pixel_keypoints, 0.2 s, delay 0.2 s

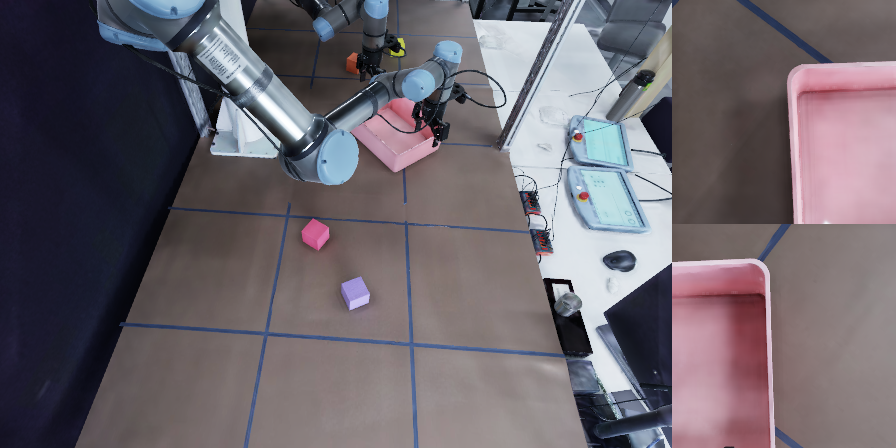R 304 -289 1271, 0 58 81, 54 69 -49, 87. L 128 -521 1434, 0 57 82, 54 69 -48, 88. Camera 1017, 0 -58 -82

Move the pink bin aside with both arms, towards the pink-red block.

R595321511577353510598379511 L536253500
